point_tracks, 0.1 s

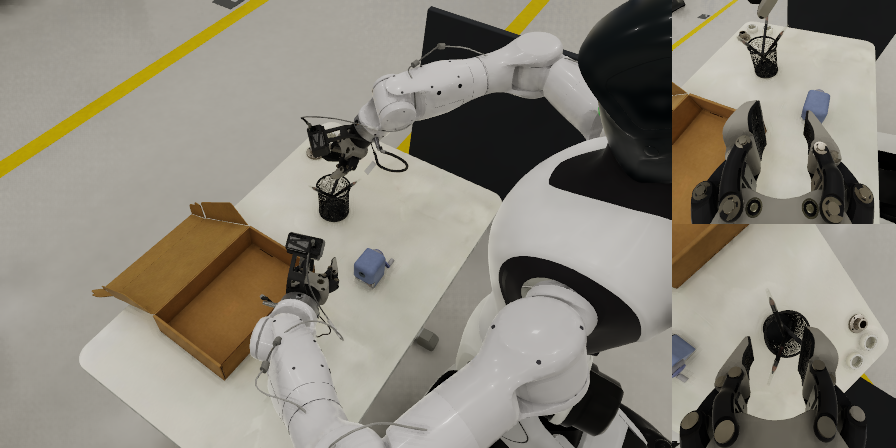R -8 -135 1310, -53 51 67, -20 -85 49, 48. L -26 74 1133, 27 -54 79, 96 21 -18, 40. Camera 1126, 0 -64 -77
0: (360.9, 136.3, 1.229)
1: (335.6, 179.0, 1.293)
2: (329.9, 156.2, 1.326)
10: (305.2, 297.7, 1.037)
11: (337.4, 263.1, 1.127)
12: (309.4, 256.8, 1.138)

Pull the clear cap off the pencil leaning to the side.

0: (371.1, 133.8, 1.247)
1: (341.9, 178.3, 1.297)
2: (338.2, 151.8, 1.347)
10: (305.2, 297.7, 1.037)
11: (337.4, 263.1, 1.127)
12: (309.5, 256.7, 1.138)
